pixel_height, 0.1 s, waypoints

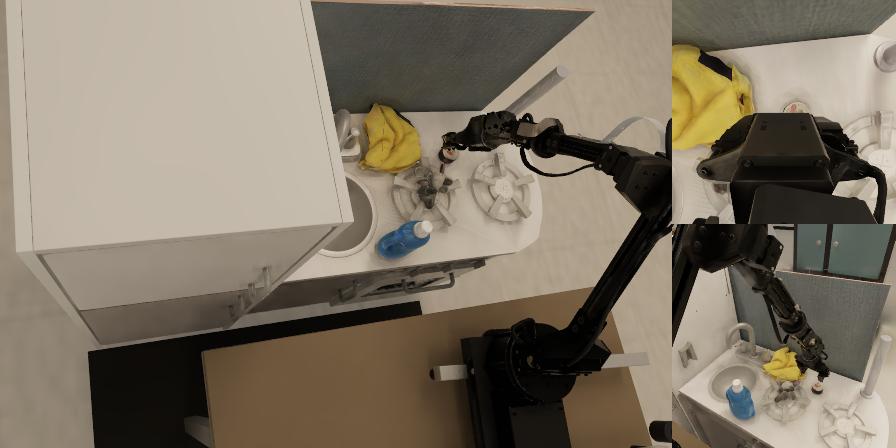R 490 772 437, -2 94 33, 100 0 9, 50. Camera 850, 30 90 31, 95 -32 0

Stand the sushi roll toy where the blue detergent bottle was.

R461143066498500501501
